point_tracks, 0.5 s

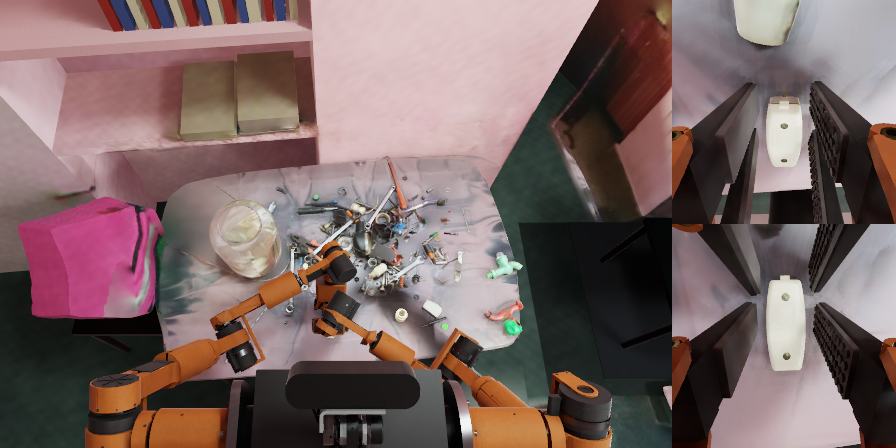R -15 301 1436, 2 19 98, 100 6 -3, 38. L -13 275 1459, 0 65 76, 100 1 -1, 34. Camera 1453, 0 -43 -90
0: (329.7, 326.1, 1.318)
1: (321.3, 324.6, 1.437)
2: (340.7, 325.9, 1.435)
10: (331.3, 293.8, 1.367)
11: (340.5, 315.2, 1.458)
12: (322.5, 314.9, 1.459)

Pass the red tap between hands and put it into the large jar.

0: (329.3, 326.2, 1.305)
1: (320.5, 324.7, 1.424)
2: (340.7, 325.9, 1.422)
10: (331.3, 291.1, 1.357)
11: (341.2, 312.8, 1.448)
12: (321.8, 312.6, 1.448)
